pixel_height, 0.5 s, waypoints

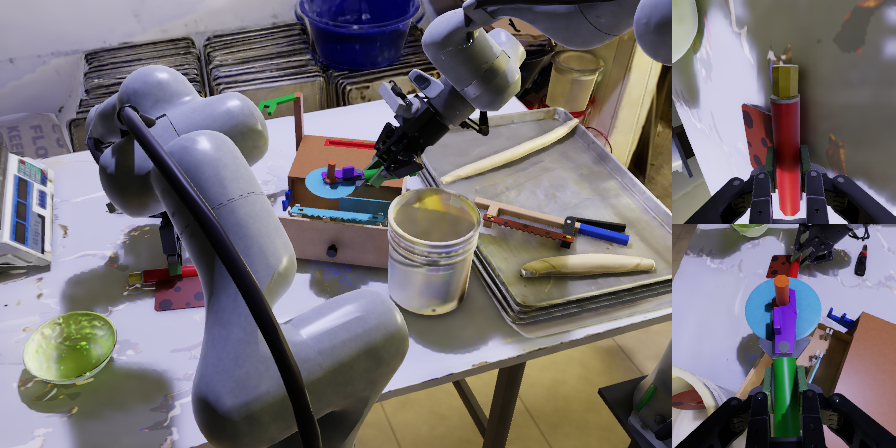R 65 775 1074, -71 67 -22, -33 -4 94, 25. L -324 942 997, 8 80 -59, -11 60 80, 26. Camera 966, -1 64 77, 100 1 0

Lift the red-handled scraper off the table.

R363179194500500500475 L175261040500500499474
